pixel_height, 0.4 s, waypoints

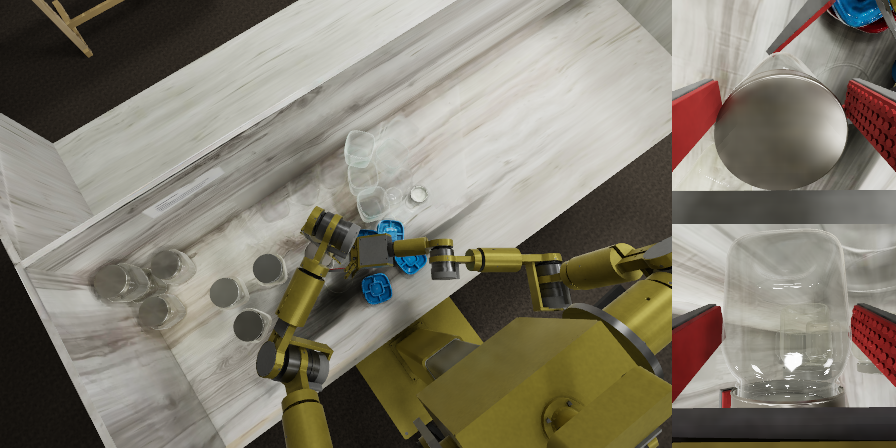R -21 1196 161, -86 50 -3, 3 -1 -100, 80. L -35 1142 180, 3 100 0, 78 -3 -62, 78. Camera 1257, 0 98 22, 100 0 0

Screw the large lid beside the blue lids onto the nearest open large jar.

R330257060500500500488 L327250115500532500488
